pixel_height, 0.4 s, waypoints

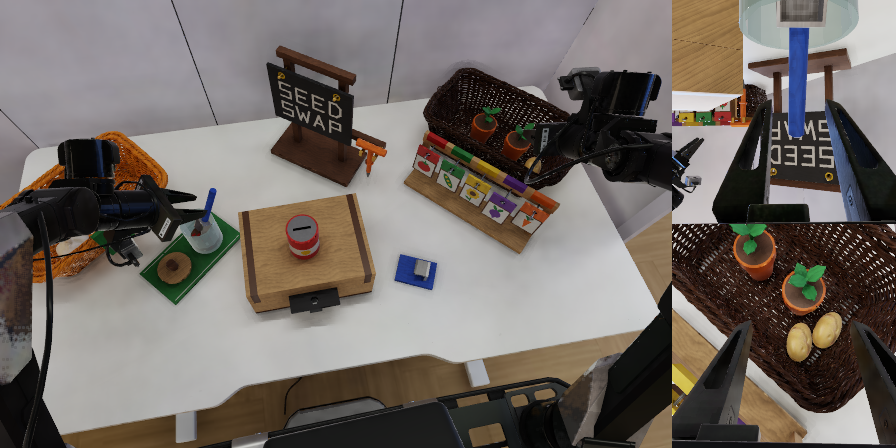R 369 578 483, -3 68 73, 100 -1 6, 65. L -247 633 367, 56 69 45, -62 0 78, 36. Camera 757, 0 89 46, 100 0 0

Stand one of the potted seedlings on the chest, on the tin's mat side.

R544135147496470498501 L180209140501502503504
